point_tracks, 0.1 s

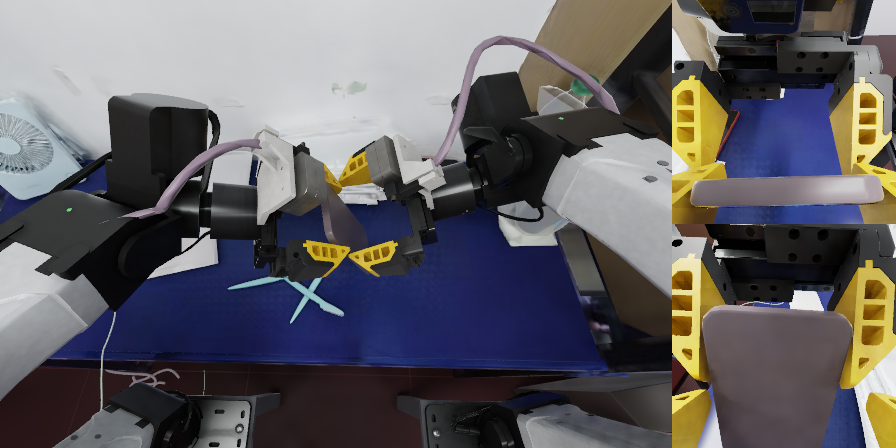R 21 -9 375, -93 24 27, -12 -92 38, 93. L -1 -7 358, 93 5 36, 11 90 -41, 74. Camera 544, -1 -45 -89
0: (457.1, 189.8, 0.342)
1: (361.0, 261.6, 0.354)
2: (347.4, 176.2, 0.397)
10: (224.3, 211.3, 0.315)
11: (339.5, 257.0, 0.339)
12: (330.5, 183.3, 0.378)

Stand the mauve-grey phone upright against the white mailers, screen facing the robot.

0: (466.6, 193.3, 0.349)
1: (373.2, 265.3, 0.362)
2: (358.8, 182.6, 0.409)
10: (224.3, 211.3, 0.315)
11: (337.4, 239.8, 0.347)
12: (332.3, 197.7, 0.369)
